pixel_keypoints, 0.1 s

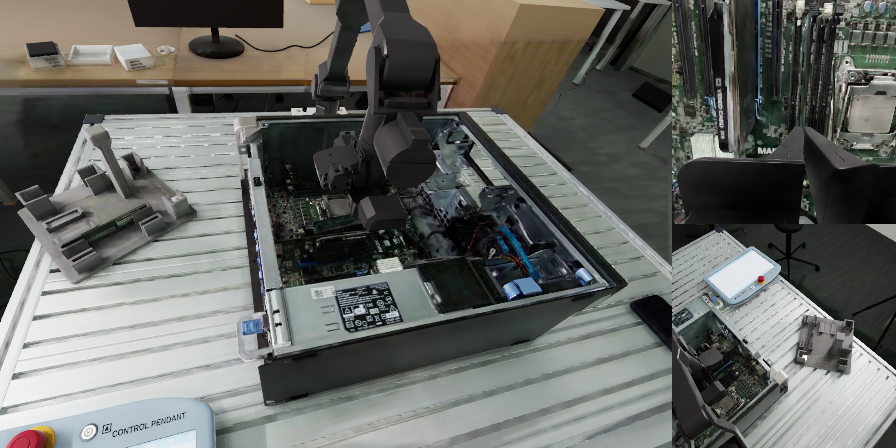R 34 -21 545, -20 66 72, -25 -75 62, 0. Camera 483, 13 -66 -74

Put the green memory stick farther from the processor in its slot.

R538399509521492508517479508
